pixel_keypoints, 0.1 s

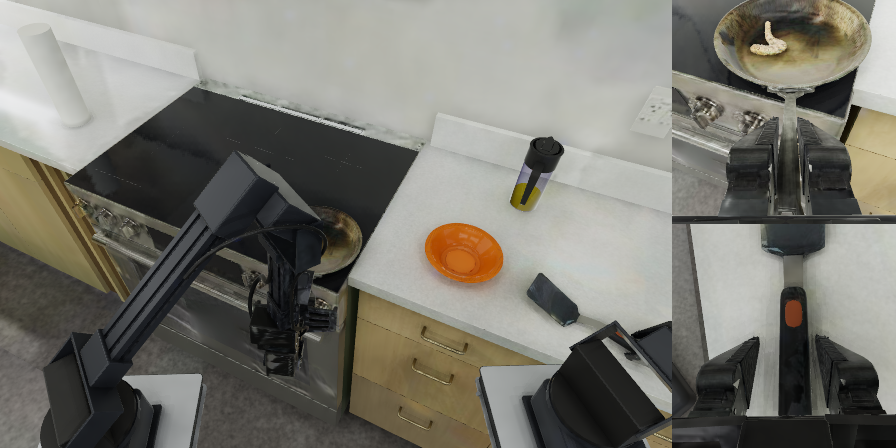R 568 231 853, -59 12 80, 63 -54 55, 49. L -64 134 878, 7 -36 93, 100 7 -5, 15. Camera 795, 1 -68 -73

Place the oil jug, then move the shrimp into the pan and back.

R867692507792702505802662508 L458655500472603500463601499
